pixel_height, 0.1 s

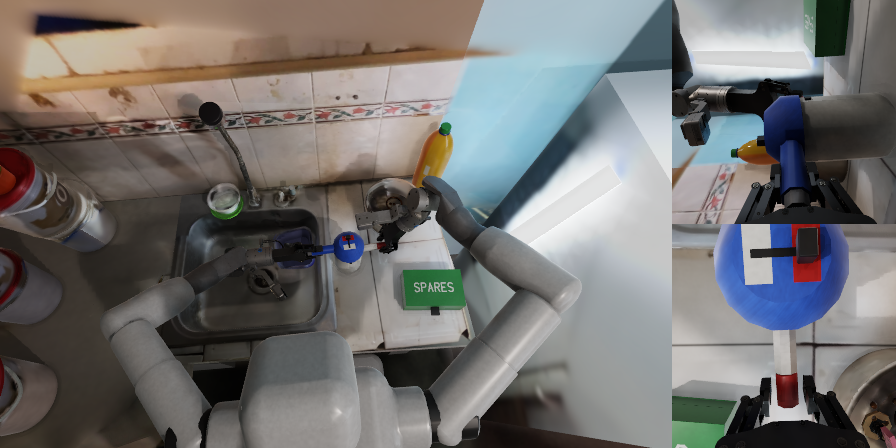R 122 976 417, -34 94 -5, -14 1 99, 30. L -66 958 389, 99 0 12, 0 100 0, 24. Camera 1238, -2 89 45, 100 2 0

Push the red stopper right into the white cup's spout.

R382244262500500500502 L320251280500500500476
